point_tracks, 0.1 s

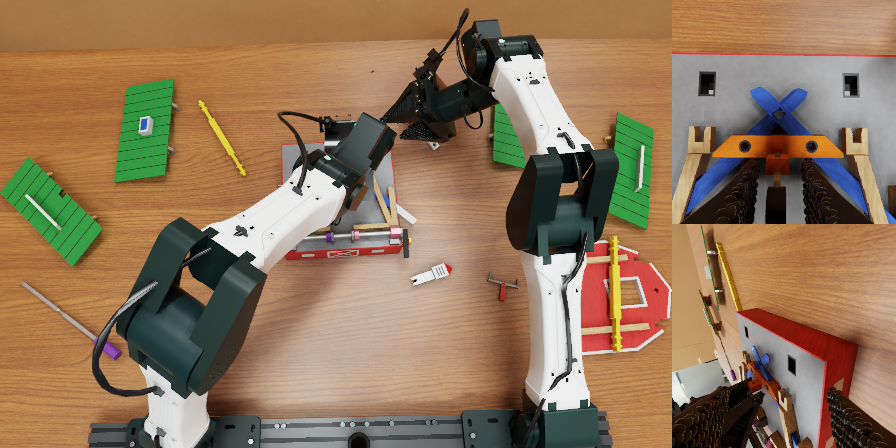R 108 -174 806, -80 25 55, 60 27 75, 60. L 7 -81 795, -2 -17 99, 100 -6 2, 27. Camera 789, 0 -35 -94
0: (460.5, 100.1, 0.741)
1: (385.2, 116.8, 0.776)
2: (407.3, 136.1, 0.836)
10: (342.4, 183.5, 0.676)
11: (353.0, 177.5, 0.795)
12: (326.5, 179.0, 0.794)

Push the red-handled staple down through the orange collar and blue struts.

0: (461.8, 99.9, 0.739)
1: (386.8, 117.1, 0.777)
2: (408.5, 135.6, 0.834)
10: (341.8, 182.5, 0.675)
11: (352.3, 176.2, 0.794)
12: (325.2, 177.8, 0.793)
